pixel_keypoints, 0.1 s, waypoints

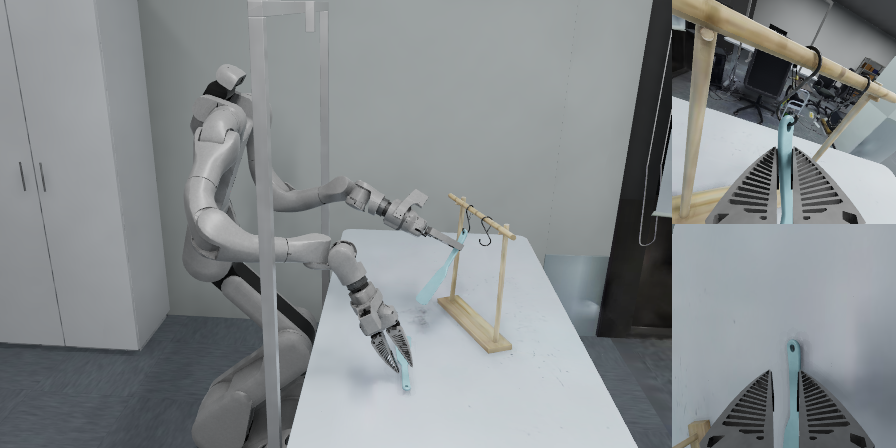R 177 371 1604, 48 86 16, -87 45 22, 33. L 371 67 1840, 88 47 -12, -10 -7 -99, 18. Base. Camera 955, 0 -94 -34

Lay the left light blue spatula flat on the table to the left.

R545652500577702499557715500 L588491499620528503618529494 B499500499
